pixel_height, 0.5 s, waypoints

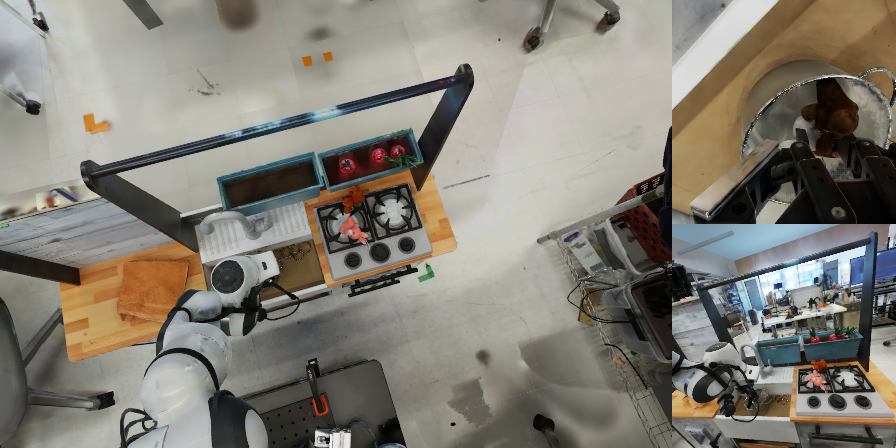R -242 1172 148, -3 99 16, -90 -10 42, 30. Camera 1232, 0 97 24, 100 0 0

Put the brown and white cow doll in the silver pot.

R256270055501501501470
